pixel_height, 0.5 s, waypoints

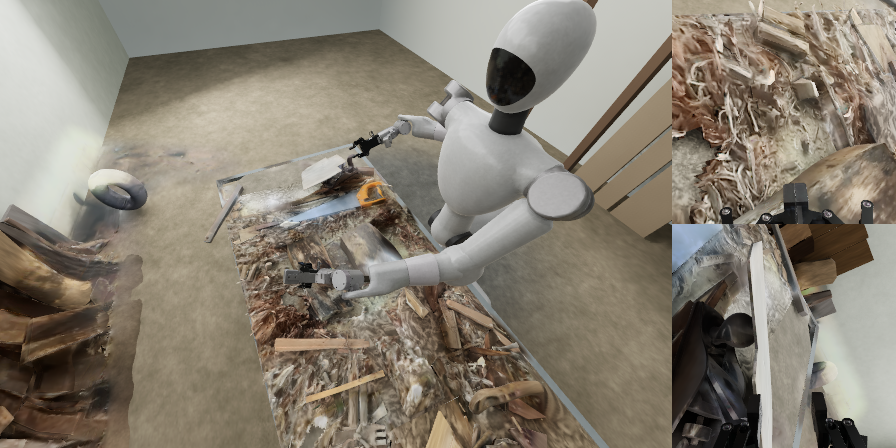R 90 764 1062, -89 29 -35, -40 -86 32, 35. L -135 869 464, -70 61 38, 1 -52 85, 0. Camera 954, 0 78 63, 100 -1 0

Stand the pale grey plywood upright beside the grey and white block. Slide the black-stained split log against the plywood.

R353156166499500502499 L298275085500500500500
